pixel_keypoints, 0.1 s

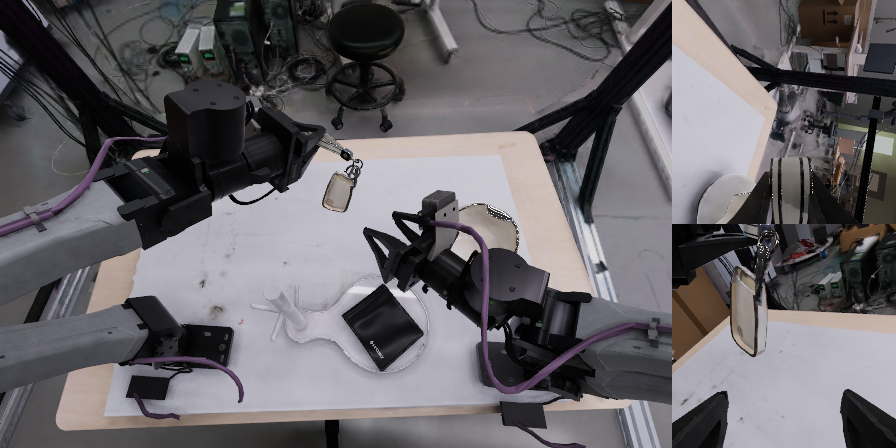R 75 4 490, -66 -56 50, 74 -38 55, 59. L -30 -132 486, 65 -43 62, 25 -66 -71, 13. Camera 616, -3 -43 -90

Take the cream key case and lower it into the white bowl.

R611573512526514464558477481 L417405503483360512479377493
